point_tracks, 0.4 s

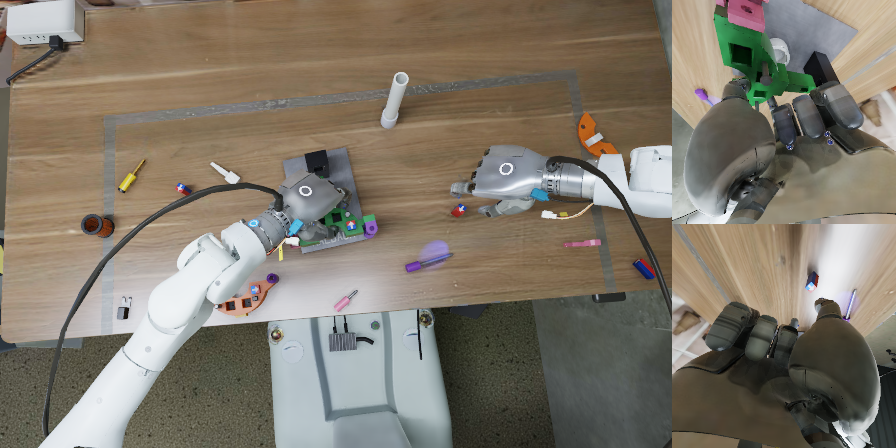R 253 -42 791, -4 14 99, 81 59 -5, 37, tips -56 -138 236, -56 -184 236, -27 -142 136, -6 -143 132, 16 -145 128. L 3 -11 815, 25 22 94, 32 -94 14, 32, tips -48 149 226, -49 191 228, -21 153 128, -1 156 123, 20 157 118. Camera 888, 0 -16 -99
0: (499.3, 186.6, 0.673)
1: (459.8, 192.1, 0.793)
2: (485.2, 210.2, 0.790)
3: (-0.056, -0.138, 0.236)
4: (-0.056, -0.184, 0.236)
5: (-0.027, -0.142, 0.136)
6: (-0.006, -0.143, 0.132)
7: (0.016, -0.145, 0.128)
10: (319.6, 200.9, 0.702)
11: (341.8, 205.4, 0.818)
12: (333.2, 230.9, 0.811)
13: (-0.048, 0.149, 0.226)
14: (-0.049, 0.191, 0.228)
15: (-0.021, 0.153, 0.128)
16: (-0.001, 0.156, 0.123)
17: (0.020, 0.157, 0.118)

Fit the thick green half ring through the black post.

0: (499.3, 186.6, 0.673)
1: (460.0, 192.2, 0.793)
2: (485.0, 210.0, 0.790)
4: (-0.056, -0.185, 0.236)
10: (321.8, 196.2, 0.702)
11: (342.6, 204.6, 0.818)
12: (336.1, 223.6, 0.813)
